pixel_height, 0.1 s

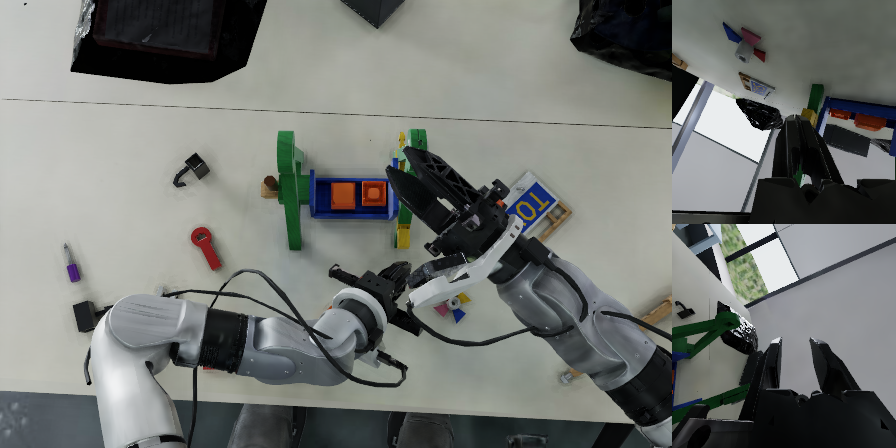R 61 530 182, -74 -16 65, 34 -92 16, 29. L 82 772 130, 54 58 61, -84 32 44, 0. Camera 834, 0 97 24, 100 0 0

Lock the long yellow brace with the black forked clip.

R430164301495511533499 L403271062
